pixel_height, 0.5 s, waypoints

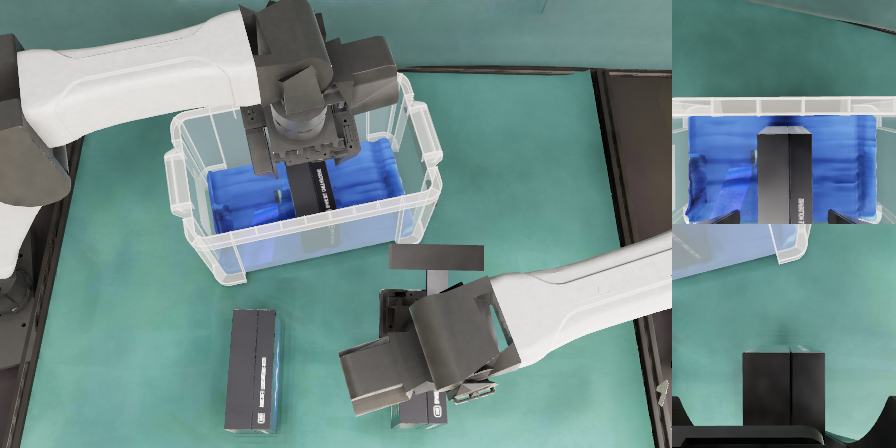R 91 707 109, -3 94 33, 100 3 -1, 50. L -39 668 351, -6 94 34, 98 -1 22, 74. Camera 806, 0 93 38, 100 0 0

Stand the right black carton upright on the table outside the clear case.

R416369097500500500490 L306166138500500500501
